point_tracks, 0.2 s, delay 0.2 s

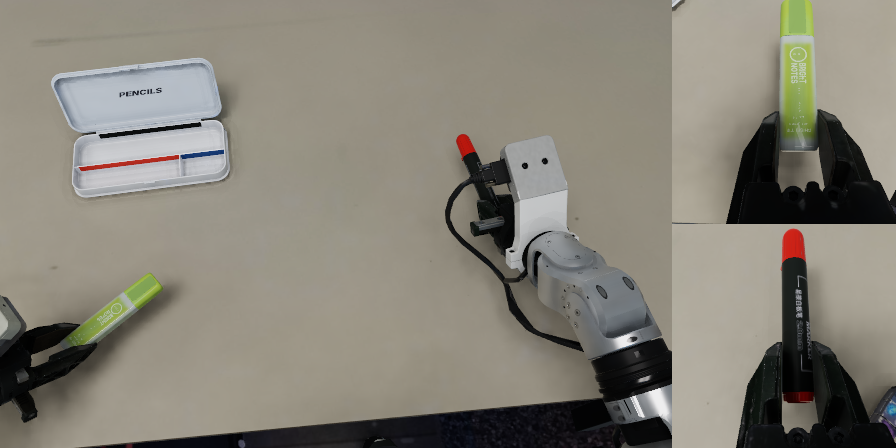R 183 -24 683, -22 -44 87, 96 -24 12, 18. L -271 122 609, 60 -25 76, 69 64 -33, 24. Camera 665, 0 -44 -90
0: (545.4, 253.2, 0.578)
1: (476.0, 207.5, 0.680)
2: (506.1, 200.0, 0.685)
10: (-48.0, 394.2, 0.517)
11: (89.5, 355.1, 0.601)
12: (66.9, 325.6, 0.616)

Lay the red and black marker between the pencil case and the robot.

0: (546.0, 251.8, 0.576)
1: (484.2, 203.5, 0.679)
2: (500.2, 199.7, 0.681)
10: (-48.0, 394.1, 0.517)
11: (83.3, 346.7, 0.605)
12: (72.9, 333.2, 0.612)
